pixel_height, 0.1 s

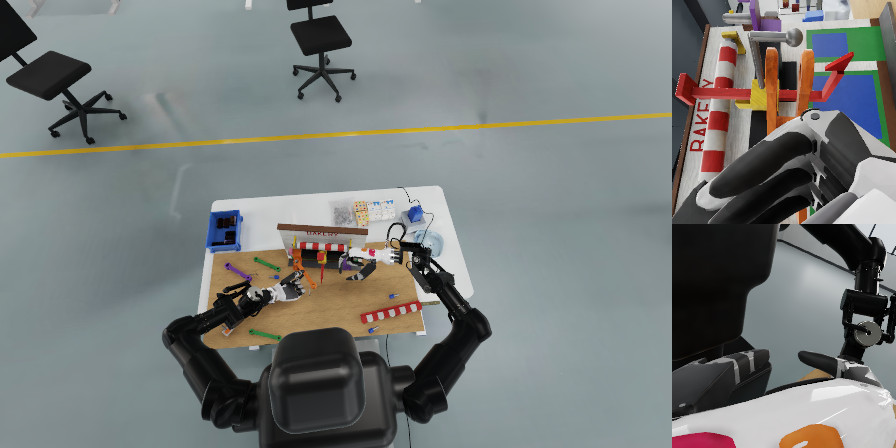R 25 921 325, -67 23 -71, -74 -25 62, 22, tips -25 122 188, -26 166 195, -32 130 140, -50 131 137, -69 135 136. L -127 1151 422, 68 -9 73, 3 100 9, 23, tips 25 125 189, 26 170 195, 33 132 138, 50 134 137, 68 137 134. Camera 1314, 0 87 49, 100 0 0

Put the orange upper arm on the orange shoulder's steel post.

R344276393500500500505t500500500i500500500 L303273163500511502477t500500500i500500500
